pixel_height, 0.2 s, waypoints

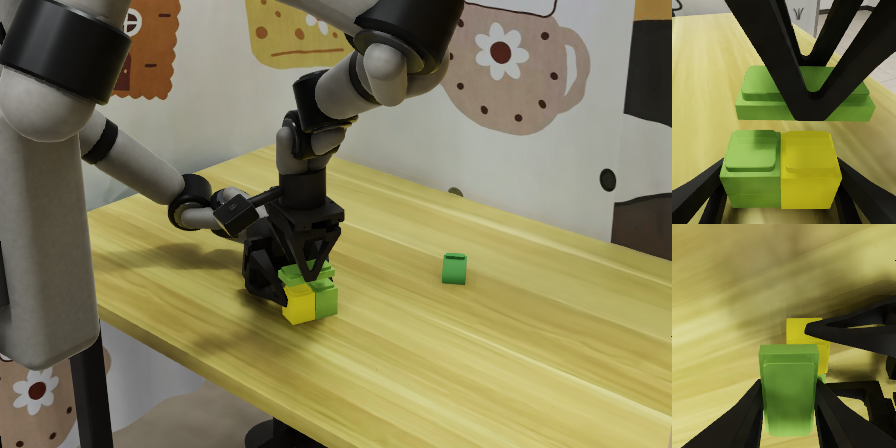R -39 607 1172, 1 100 0, -45 1 89, 31. L -38 658 1201, 45 24 -86, -89 0 -46, 63. Camera 685, 0 42 91, 100 0 0

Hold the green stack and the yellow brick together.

R305265079502500500469 L306292027500500500498
